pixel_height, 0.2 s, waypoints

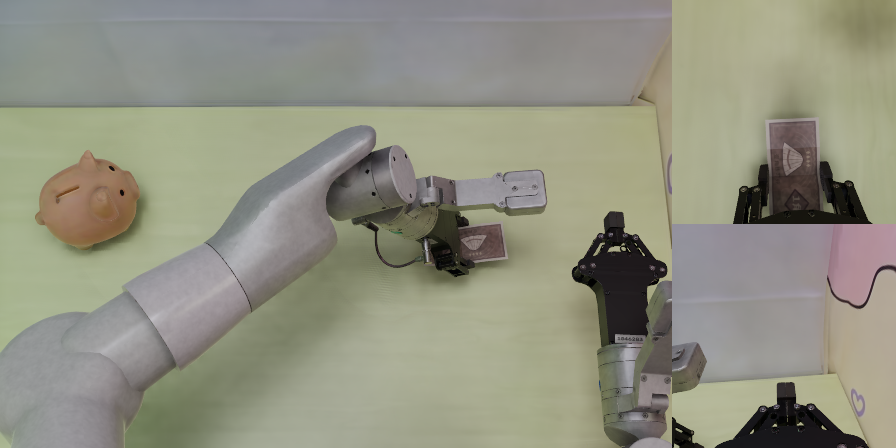R 293 826 262, 3 9 100, 100 0 -3, 0. L 155 983 287, 50 87 3, 8 -2 -100, 48. Camera 1027, 0 95 30, 100 0 0

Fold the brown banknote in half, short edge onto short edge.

R567230195500487500500 L435238083502509499497
